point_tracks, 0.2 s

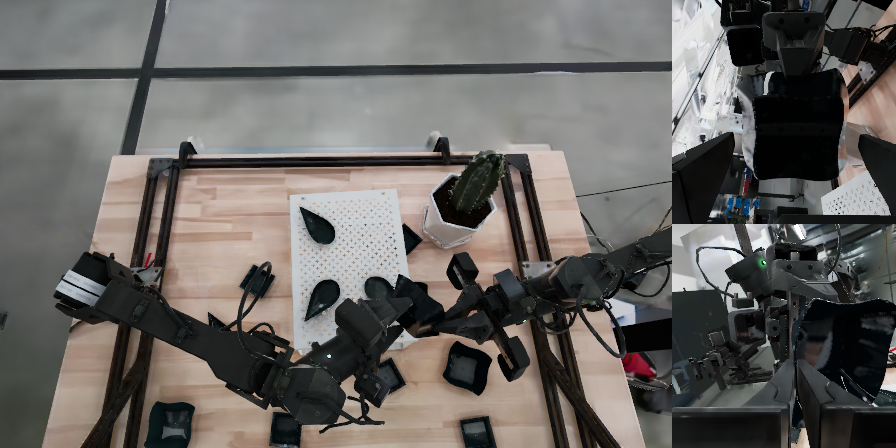R 149 147 576, -96 21 -19, -28 -74 61, 1. L 94 138 584, 84 -43 34, 1 63 77, 79. Camera 914, 0 -39 -92
0: (511.5, 304.8, 0.599)
1: (442.2, 332.0, 0.570)
2: (435.8, 319.0, 0.583)
10: (330.9, 362.5, 0.543)
11: (396.0, 332.4, 0.623)
12: (403.9, 301.7, 0.546)

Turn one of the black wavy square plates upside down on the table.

0: (511.4, 304.9, 0.599)
1: (442.0, 331.7, 0.570)
2: (435.9, 319.3, 0.583)
10: (333.7, 360.1, 0.545)
11: (398.4, 330.4, 0.624)
12: (407.0, 299.7, 0.547)
